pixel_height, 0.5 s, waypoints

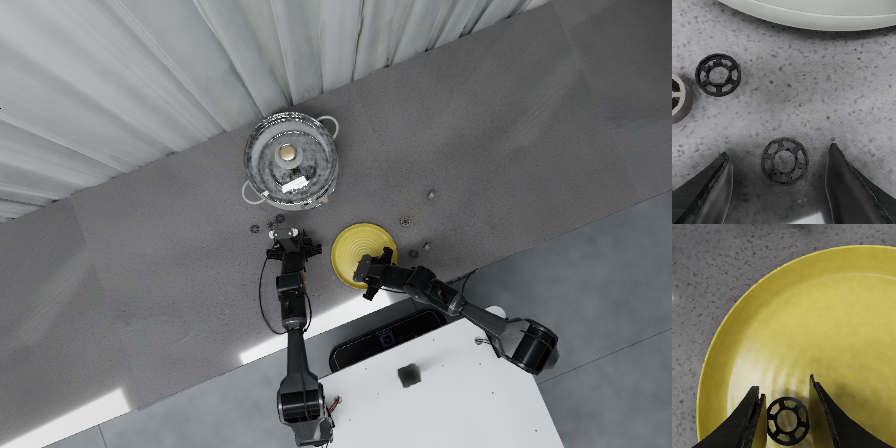R 69 1151 -47, -57 81 12, 42 16 89, 20. L -114 1172 41, -6 83 56, 99 0 10, 47. Camera 1185, 0 100 7, 100 0 0

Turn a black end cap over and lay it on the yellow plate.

R358268019500500499480 L296237001498500499456
